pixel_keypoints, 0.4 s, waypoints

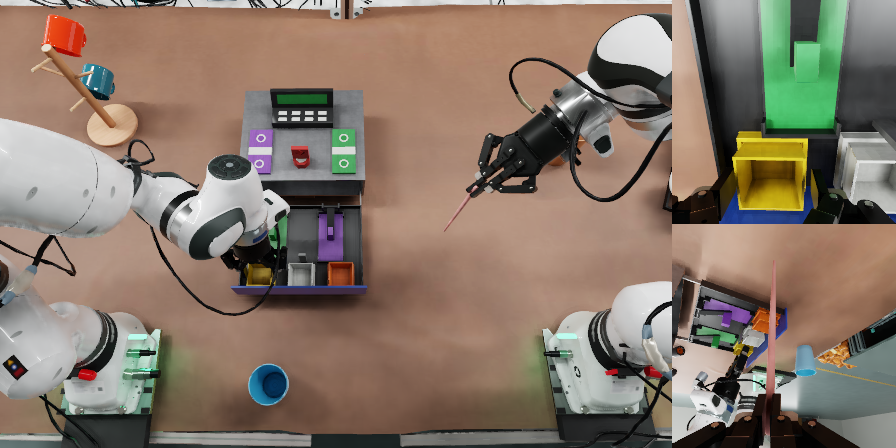R 248 -61 785, -67 58 46, 50 81 -30, 7. L -171 113 999, 1 58 81, 100 0 -2, 66. Camera 1033, -1 -36 -93

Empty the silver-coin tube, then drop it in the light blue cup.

R696384501634444499641457502 L405492471432540474397540473
